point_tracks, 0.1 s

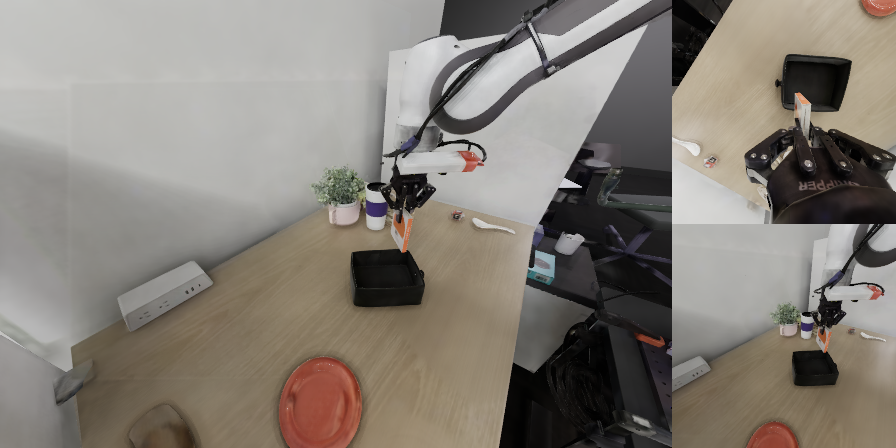R 168 -17 552, 2 86 51, -100 5 -6, 14. Camera 463, -4 -85 -53
0: (410.0, 170.9, 0.491)
1: (409.1, 217.1, 0.554)
2: (395.9, 217.8, 0.551)

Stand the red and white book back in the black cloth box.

0: (402.1, 175.1, 0.459)
1: (399.9, 223.3, 0.523)
2: (391.6, 223.8, 0.522)
